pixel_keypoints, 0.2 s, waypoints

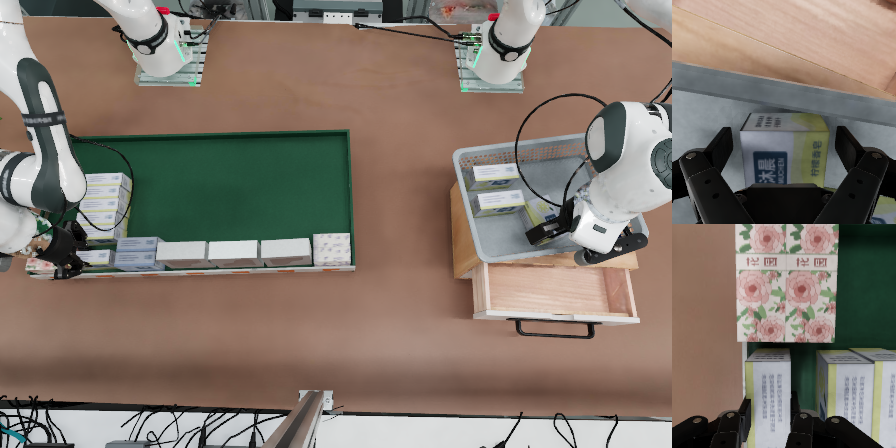R -605 82 971, -2 31 95, -3 -95 31, 33. L 468 23 877, 1 31 95, -95 30 -9, 88. Camera 1071, 0 -32 -95

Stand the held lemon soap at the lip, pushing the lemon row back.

R214528470244577467250519481 L742488500697522502725509498
